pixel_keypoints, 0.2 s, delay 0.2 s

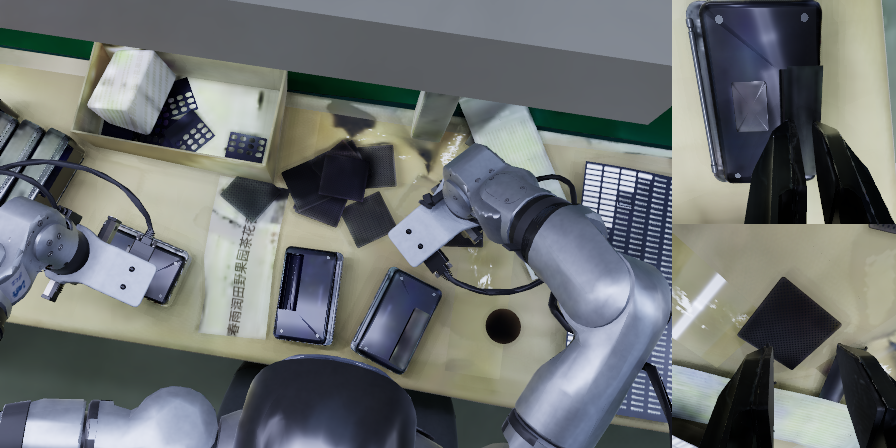R 142 -10 910, 4 18 98, -61 -78 17, 34. L -257 58 894, 19 29 94, -40 90 -19, 9. Camera 935, 0 -18 -98

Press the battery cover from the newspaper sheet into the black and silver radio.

R636425509637483509613432507 L224535502274589502283561501
